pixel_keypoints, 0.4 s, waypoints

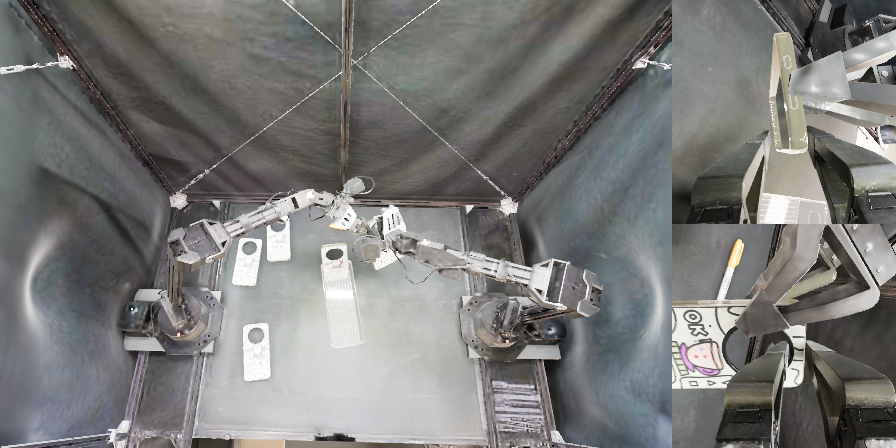R 119 -8 1132, -42 -32 85, -24 -86 -45, 13. L 90 21 1140, 78 45 43, 34 27 -90, 29. Camera 1255, 0 -42 -91

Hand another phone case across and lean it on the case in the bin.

R564517501542500498541491503 L498483501532513512529509490
